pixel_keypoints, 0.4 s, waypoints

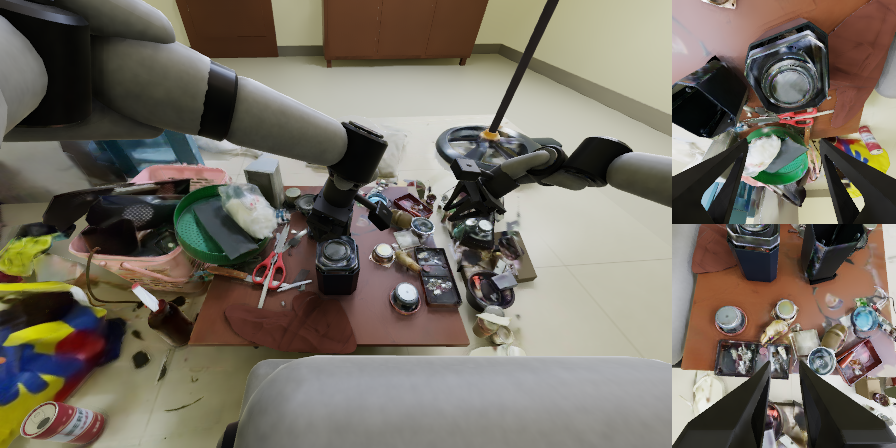R 263 -26 584, -59 53 61, -5 -78 63, 29. L -22 2 540, -29 59 76, -29 70 -65, 74. Base. Camera 578, 1 -70 -72

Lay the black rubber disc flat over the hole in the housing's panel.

R666434500619497496611469504 L509443495484527497497483491
